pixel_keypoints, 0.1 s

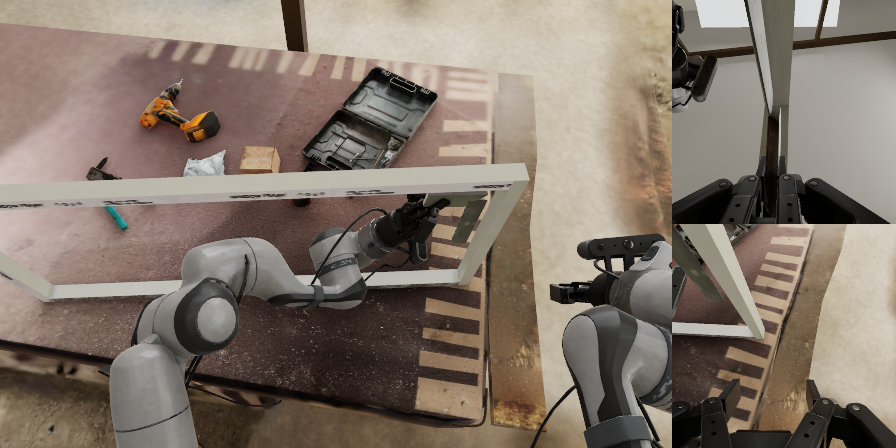R 443 119 848, -2 5 100, 100 -8 2, 67. L 215 -48 919, 58 -41 -71, 0 -87 50, 12. Camera 1193, -2 -49 -87

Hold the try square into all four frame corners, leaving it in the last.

R775605500712598500757592500 L564495488602450482604463488
